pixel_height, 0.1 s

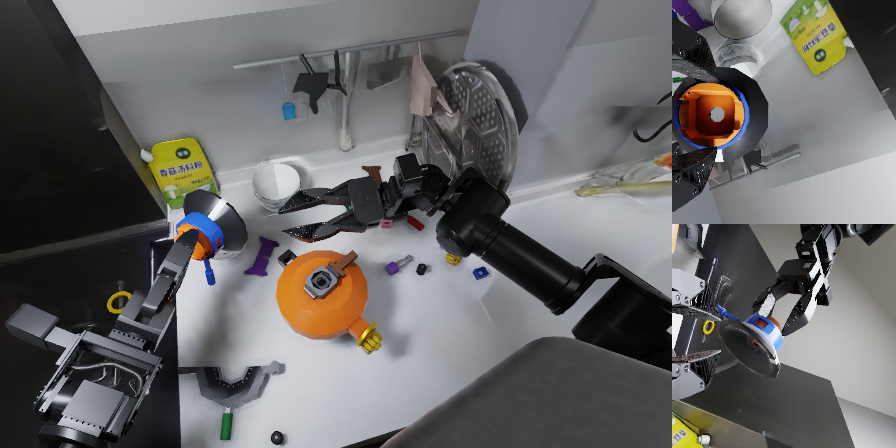R -85 525 364, -97 5 -22, -23 -31 92, 30. L -230 507 308, 19 13 97, 45 -89 3, 66. Camera 766, 0 83 56, 100 0 0

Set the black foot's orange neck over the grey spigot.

R284222240497500500498 L193243257501501498458
